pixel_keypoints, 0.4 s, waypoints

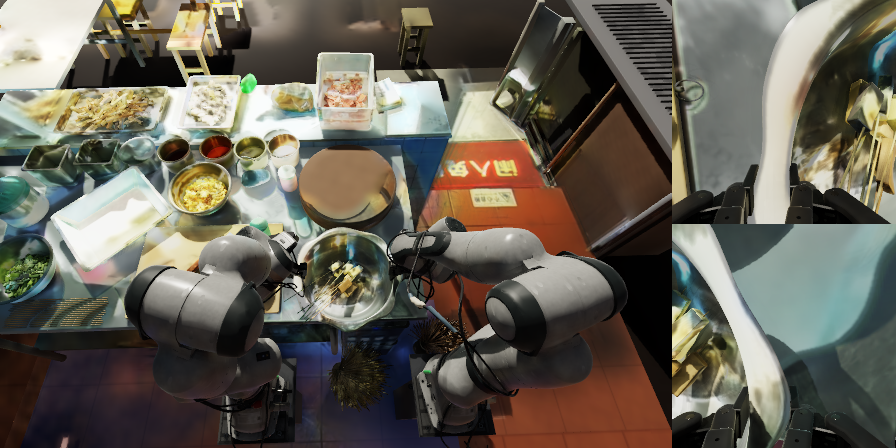R 213 188 1226, -32 52 79, 95 20 25, 36. L -131 185 1235, 35 43 83, 94 -16 -31, 29. Camera 1249, 0 -50 -87

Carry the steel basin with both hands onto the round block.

R580549459559571465564573459 L444551458464569465459570458
